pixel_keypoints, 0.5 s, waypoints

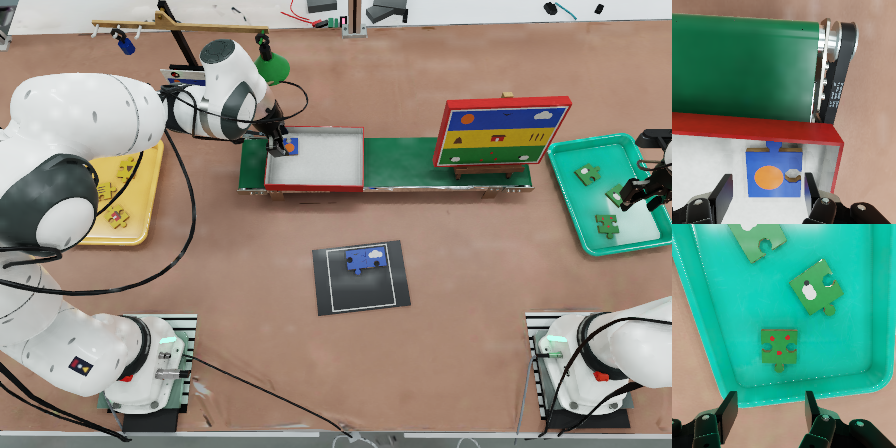R 723 -41 955, 2 52 86, 100 1 -3, 60. L -137 -216 1061, 23 30 93, -5 -95 32, 62. Camera 1042, -3 -32 -95

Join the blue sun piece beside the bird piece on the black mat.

R834428500781474500818475500 L435348520452365516452401519
